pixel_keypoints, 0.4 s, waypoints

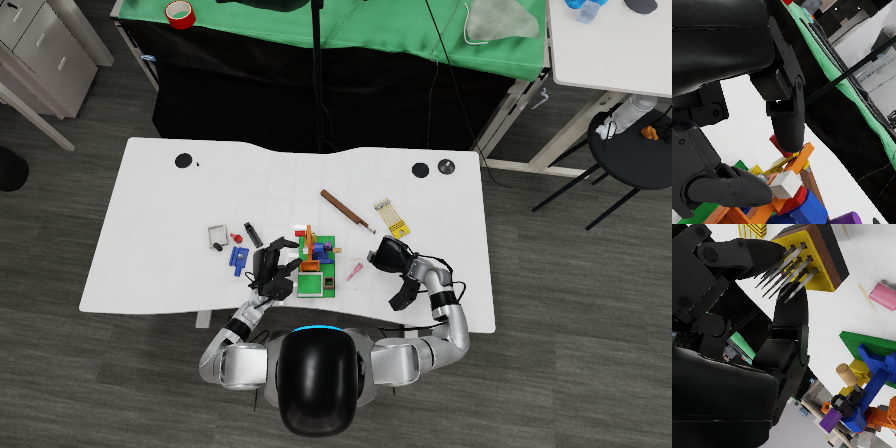R 142 91 1054, 8 -12 99, -99 -14 6, 16, tips 5 74 132, 3 99 127, -42 45 65. L -108 80 1014, 77 -23 60, 19 97 13, 29, tips 14 -66 127, 12 -102 132, -36 -43 61. Camera 1091, 0 -36 -93

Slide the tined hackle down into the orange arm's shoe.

R541566440542550447535549446i500500500 L421563500462558501459529500t500499500i500500500m500500500
